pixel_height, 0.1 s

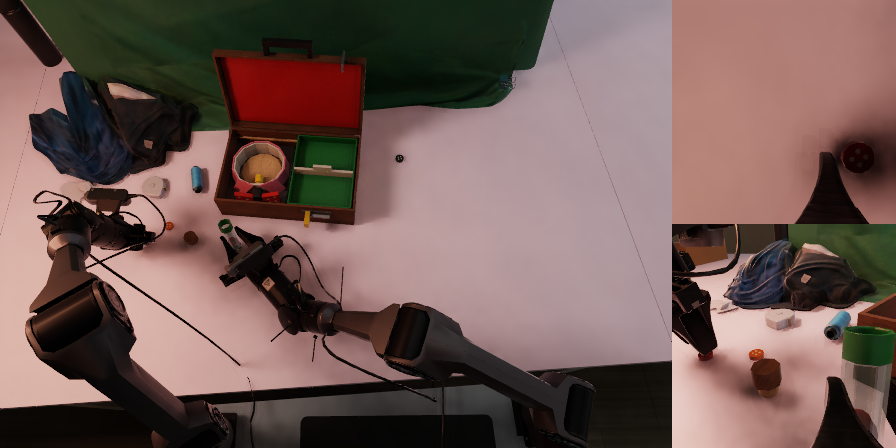R -235 849 361, -66 7 75, 75 8 66, 28. L -452 873 370, 1 96 28, 100 0 -5, 38. Camera 903, -2 91 42, 100 2 0

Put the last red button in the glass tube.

R232238054500500500490 L137241018500500500501
